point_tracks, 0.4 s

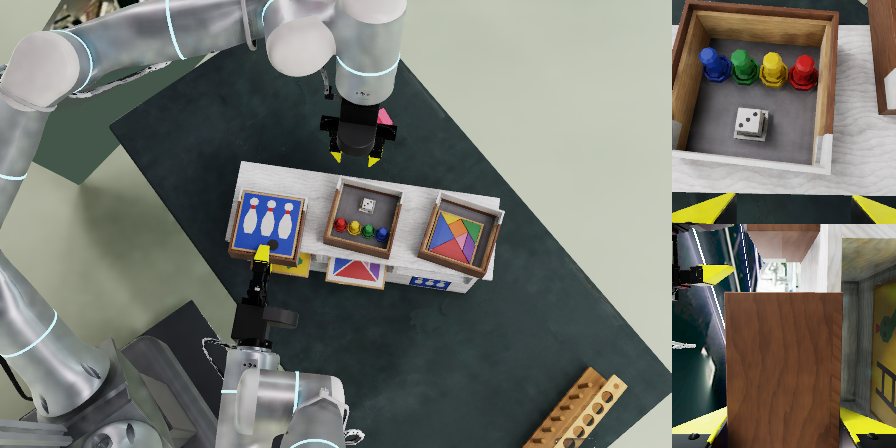R -140 62 1397, 15 -95 29, 0 29 96, 46. L 37 -130 1371, -5 55 83, -99 -15 4, 50. Camera 1533, 0 -29 -96
0: (252.5, 316.9, 1.362)
1: (262.1, 251.5, 1.365)
2: (265.3, 260.0, 1.428)
10: (360.1, 112.9, 1.271)
11: (337.2, 153.1, 1.373)
12: (373.7, 158.3, 1.370)

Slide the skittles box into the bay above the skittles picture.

0: (252.5, 316.8, 1.362)
1: (263.3, 254.5, 1.387)
2: (264.2, 257.0, 1.406)
10: (379.1, 119.8, 1.271)
11: (355.1, 159.6, 1.373)
12: (391.5, 165.0, 1.370)
